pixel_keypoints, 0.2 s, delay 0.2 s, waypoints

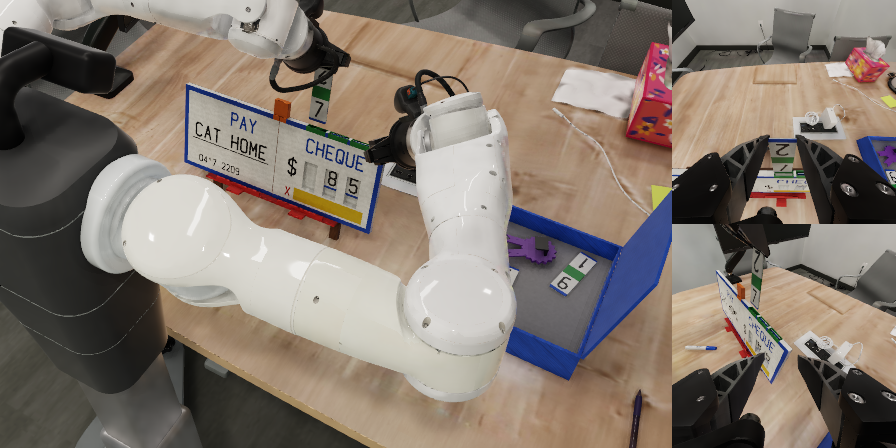R 89 -122 1111, -30 -6 95, 92 -30 27, 42. L -21 -269 1158, 32 4 95, 89 34 -31, 33. Camera 1009, 0 -67 -74

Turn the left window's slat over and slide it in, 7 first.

R585383500538396501570382499 L461243505493275509483271500
